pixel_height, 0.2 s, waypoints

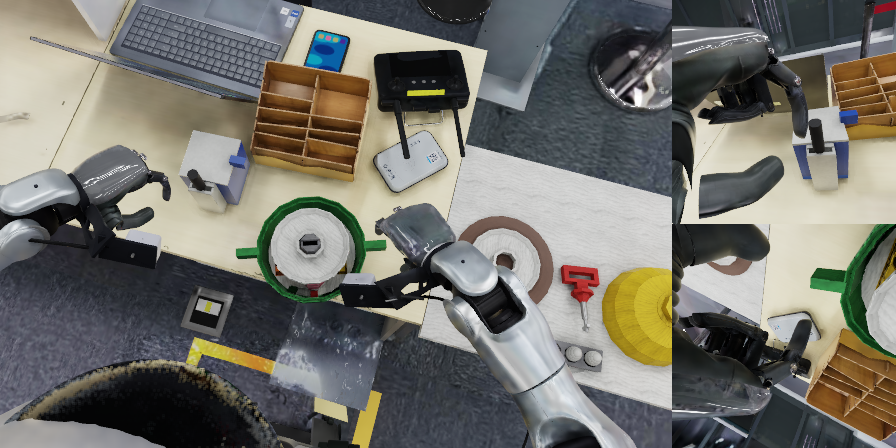R 95 848 208, -2 100 1, -55 -2 83, 60, tips 73 116 91, 20 178 113, 8 114 53, -11 115 52, -33 111 53. L -279 793 270, 35 94 -4, -73 25 -63, 24, tips 46 -113 92, 15 -139 114, -6 -101 57, -21 -103 55, -45 -99 55. Camera 1002, 0 96 29, 100 0 0

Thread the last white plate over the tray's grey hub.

R428260127499525499505t500500500i500500500 L157204209500500500502t500500500i500500500
